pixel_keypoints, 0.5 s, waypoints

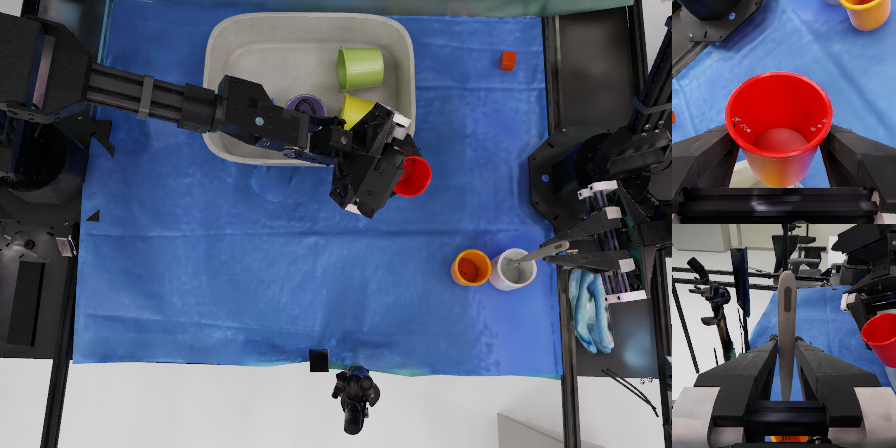R 275 34 660, -99 14 -3, -14 -97 20, 11. L 105 -79 781, 76 17 63, -44 84 30, 52. Camera 896, 0 -21 -98

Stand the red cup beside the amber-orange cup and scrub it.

R805520500716551502713528498 L521522581583573519588544554
